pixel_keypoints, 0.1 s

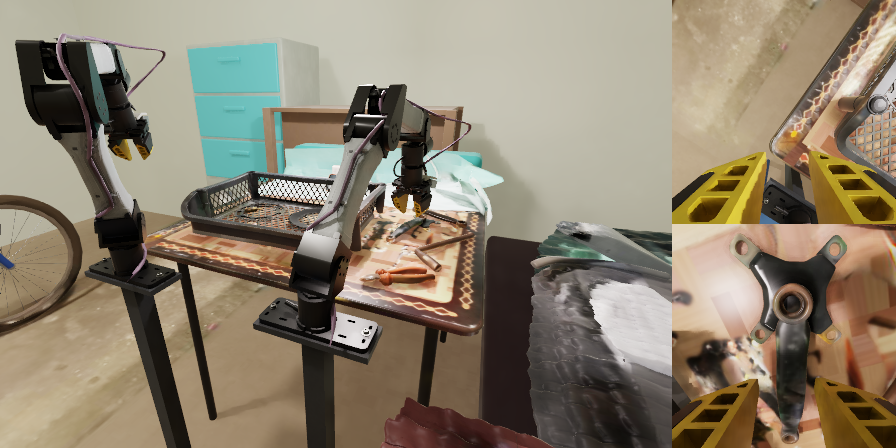R 213 -37 942, 9 88 46, 74 25 -62, 41. L -525 -180 875, -6 73 68, 98 -9 18, 31. Camera 373, -1 -93 -37

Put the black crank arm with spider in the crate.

R576428506565483509587491503 L284333500314397501289399499
